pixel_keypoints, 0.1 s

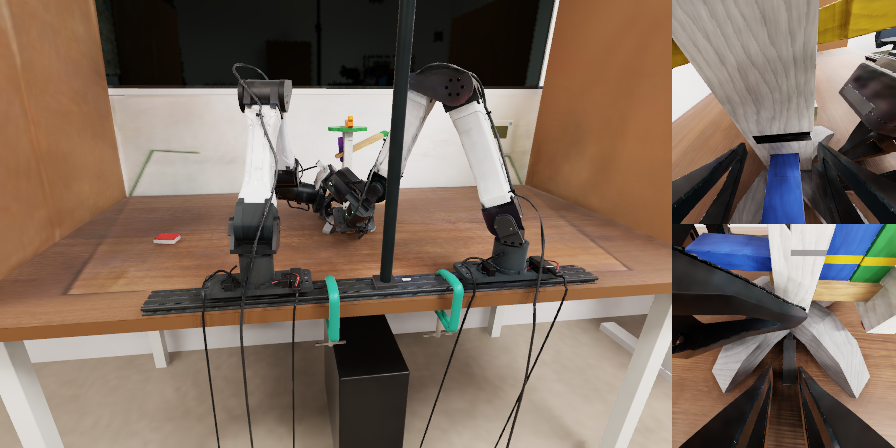R 35 11 996, -15 29 95, 98 -6 17, 27. L 22 -67 1038, 94 17 28, 17 49 -85, 73. Camera 378, 0 -93 -36

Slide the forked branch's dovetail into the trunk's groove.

R521484497503502499523501499 L467457494511477481505460495
